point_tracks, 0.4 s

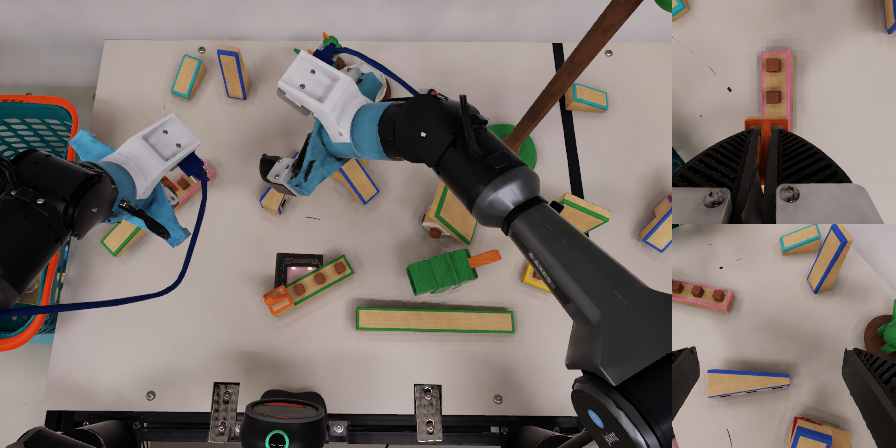R -55 -120 609, -61 -15 78, 51 -83 24, 94. L -238 -49 631, -2 -11 99, 68 72 9, 6. Camera 690, 0 -28 -96
0: (353.0, 131.1, 0.516)
1: (270.0, 166.0, 0.595)
2: (316.8, 97.6, 0.622)
10: (120.0, 190.9, 0.511)
11: (165.8, 194.7, 0.632)
12: (152.0, 180.6, 0.630)

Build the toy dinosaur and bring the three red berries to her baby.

0: (353.1, 131.1, 0.515)
1: (270.0, 166.0, 0.595)
2: (316.8, 97.5, 0.622)
10: (126.3, 194.5, 0.526)
11: (168.1, 196.5, 0.646)
12: (157.6, 185.8, 0.644)
